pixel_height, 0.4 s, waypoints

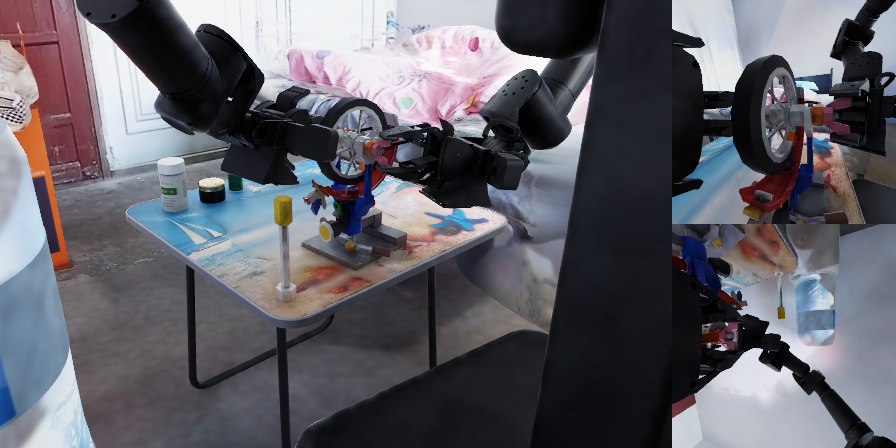R 78 270 887, -94 -14 -31, 12 -99 9, 41. L -30 267 1000, 53 25 81, -20 96 -17, 22. Camera 461, 0 40 92, 100 0 0

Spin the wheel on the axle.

R387152191500500500515 L318131195500500500515
